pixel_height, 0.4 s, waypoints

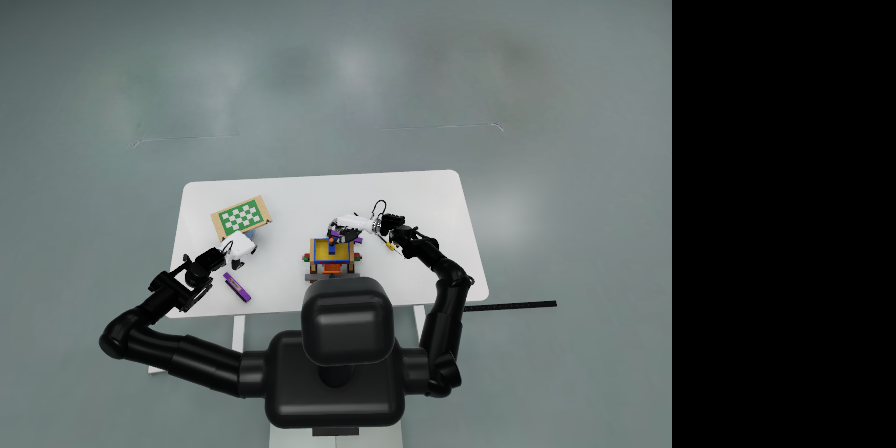R -21 1138 537, -83 26 -50, -52 0 86, 12, tips -44 126 182, -48 162 201, -49 123 148, -68 130 138, -88 137 128. L -301 1142 472, 15 98 -9, 56 -1 83, 38, tips 36 108 189, 39 182 200, 43 125 148, 65 130 140, 85 134 133. Camera 1309, 0 88 47, 100 0 0

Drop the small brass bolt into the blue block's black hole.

R331241161496499498492t500499500i500501500 L247258167500500500506t500501500i500499500
